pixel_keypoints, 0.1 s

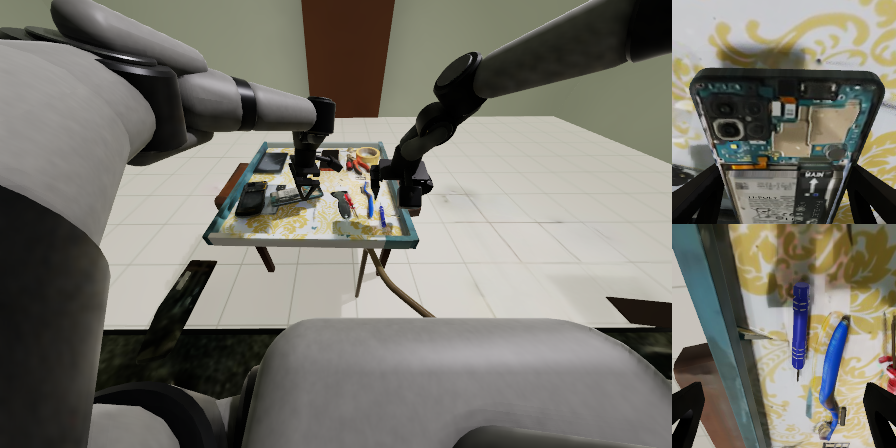R 150 -71 490, 1 57 82, -100 -5 5, 89. L -104 -102 574, -20 72 66, 34 68 -65, 68. Base. Camera 393, 0 -69 -72

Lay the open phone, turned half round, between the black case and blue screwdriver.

R571400500579461500534458501 L470392498470457520463445472 B500500500
